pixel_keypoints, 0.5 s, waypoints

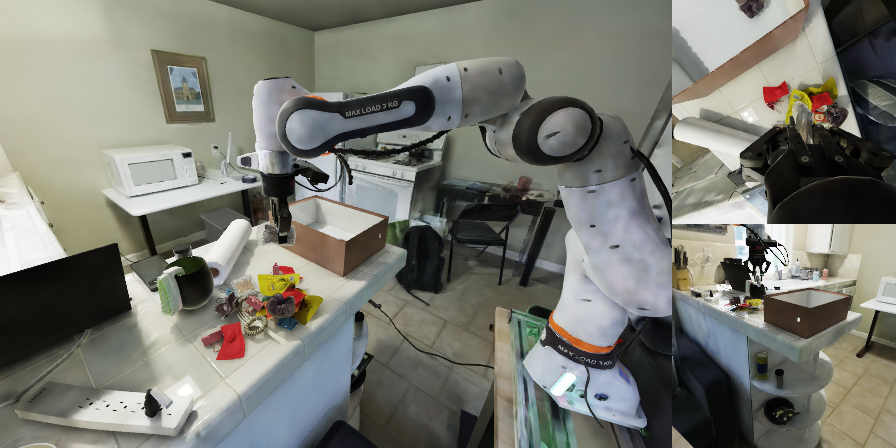R -137 31 659, -5 90 42, 38 41 -83, 24. Camera 471, 2 -91 -42

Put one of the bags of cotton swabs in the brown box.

R490419689488477657491480691
